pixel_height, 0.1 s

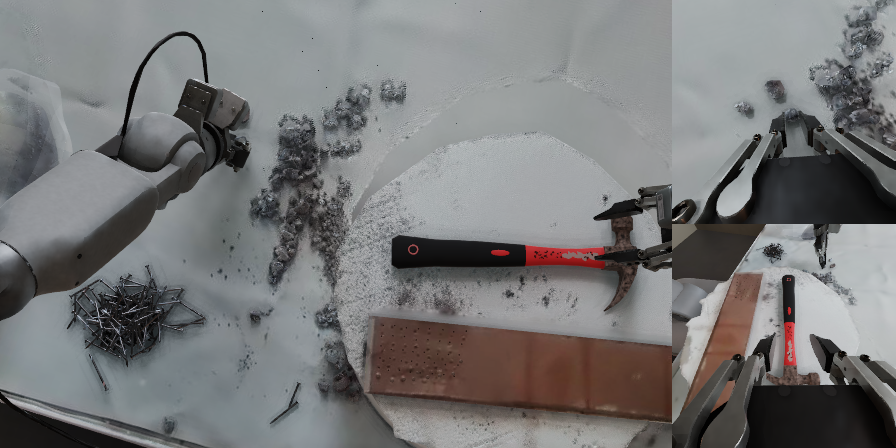R 320 1082 296, -70 71 2, 4 0 100, 49. L -141 1276 490, 20 91 37, 89 -1 -45, 19. Camera 1288, 0 96 28, 100 0 0

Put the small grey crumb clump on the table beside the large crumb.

R603237206500500500501 L238142014500500500481
